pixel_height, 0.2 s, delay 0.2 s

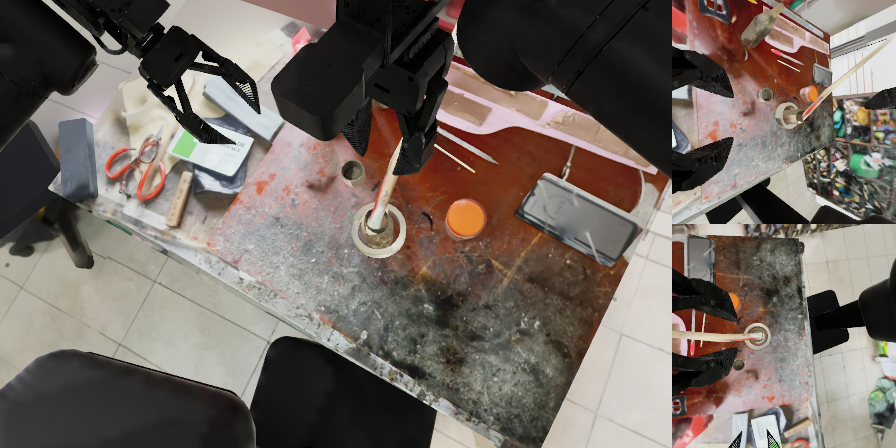R -14 446 212, -13 98 -17, -81 0 58, 41. L -223 568 334, 58 70 -41, -58 0 -81, 60. Camera 704, -14 95 29, 99 14 0

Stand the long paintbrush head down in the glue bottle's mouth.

done
